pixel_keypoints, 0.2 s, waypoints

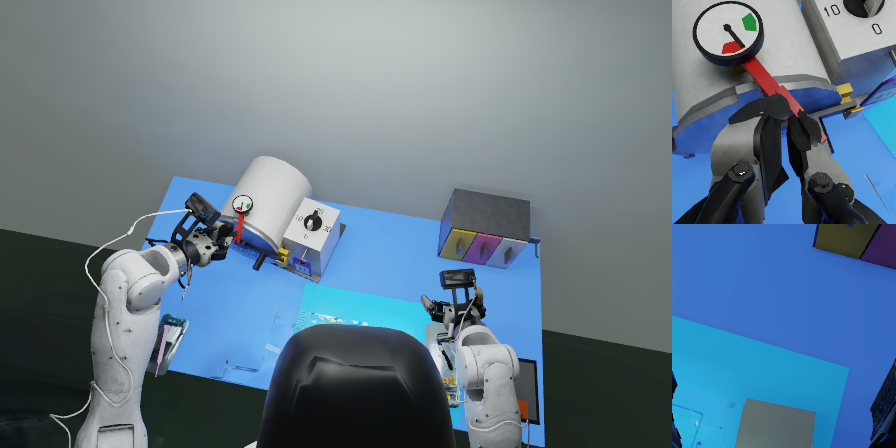R 263 165 1079, -8 -42 90, 100 -8 5, 120. L -236 23 1038, 57 -33 76, 75 58 -31, 0. Camera 1167, 1 -48 -87

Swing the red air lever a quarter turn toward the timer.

L367546501413521500407513500
